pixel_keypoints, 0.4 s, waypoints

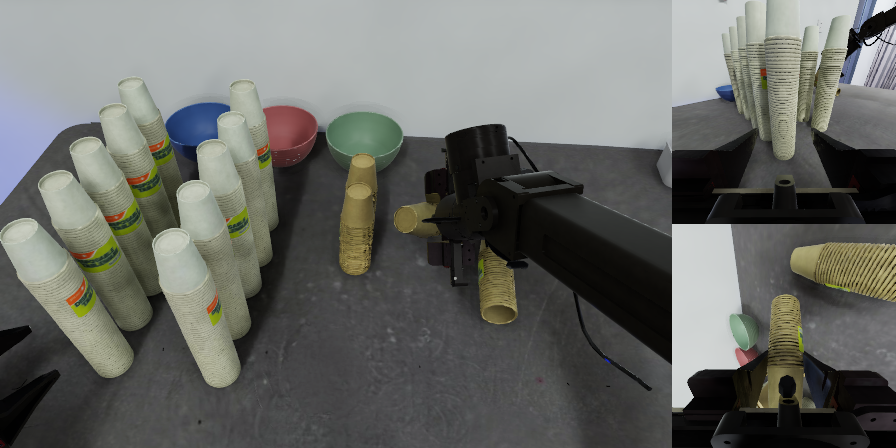R 137 -6 660, -12 3 99, 3 100 -3, 45. L -352 154 547, 70 -44 56, 71 51 -48, 76. Camera 607, 0 -68 -73

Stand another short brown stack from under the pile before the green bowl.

R599507436566504451552561428 L108801500219740498184657502
